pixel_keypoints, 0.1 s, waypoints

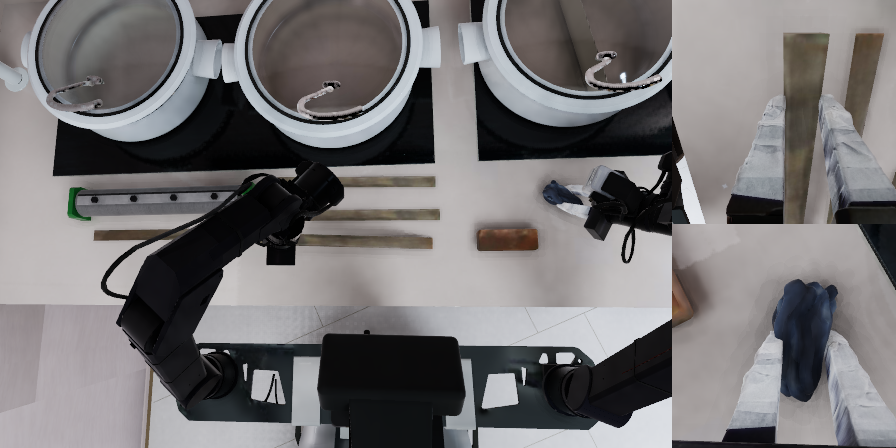R 411 -48 802, -53 -23 81, 49 -87 7, 27. L -98 26 803, -13 16 98, 1 -99 16, 21. Camera 851, -11 -15 -98

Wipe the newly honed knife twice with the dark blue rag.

R803478470726466475731451473 L447506491447511491447528496
